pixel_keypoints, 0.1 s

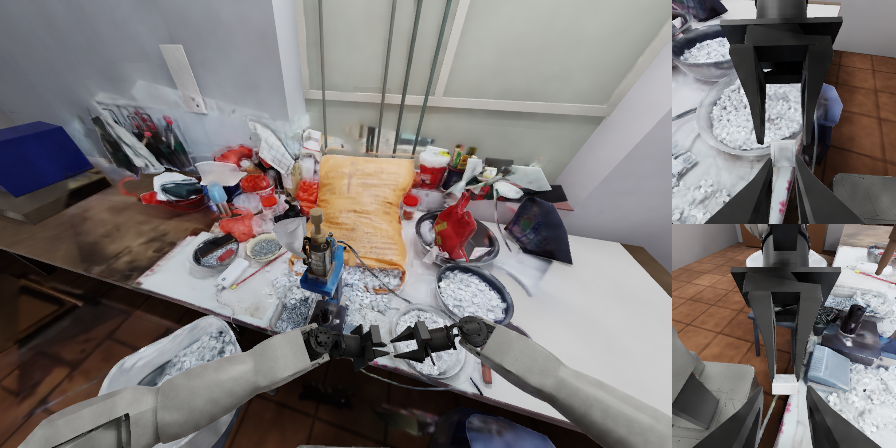R 175 361 617, -91 34 23, -6 -67 74, 36. L 141 367 620, 91 28 32, 6 67 -74, 19. Base. Camera 833, -1 -74 -67

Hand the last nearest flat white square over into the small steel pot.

R601672500560699505556673495 L512681500548692511548681489
